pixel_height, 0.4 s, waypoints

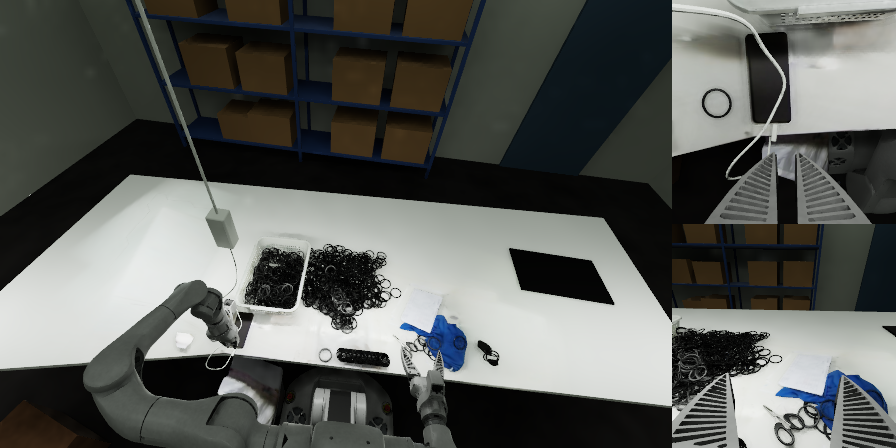R 338 1052 373, 11 37 92, 99 -1 -12, 119. L -371 1163 430, 0 100 -1, 99 0 -16, 20. Camera 1280, 2 73 69, 100 -3 0

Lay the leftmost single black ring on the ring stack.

L204336109502478500501
